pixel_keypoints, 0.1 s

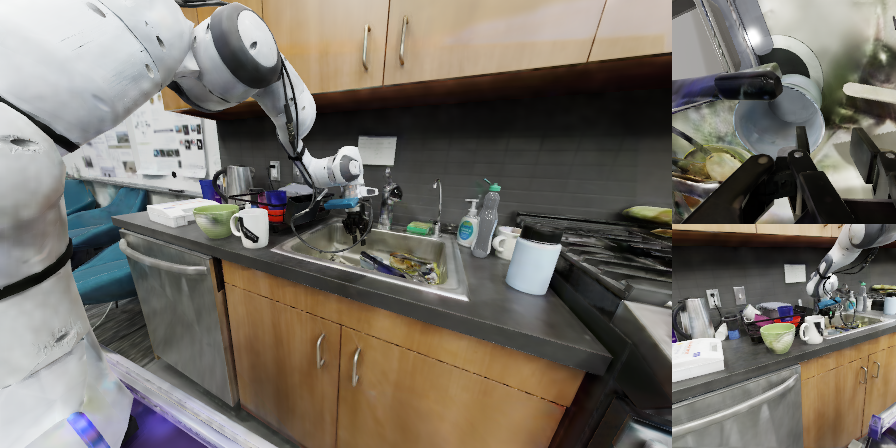R 88 69 799, 13 98 15, -69 -2 72, 36. Camera 422, 3 -96 -28

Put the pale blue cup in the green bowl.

R520480506529528510520526499
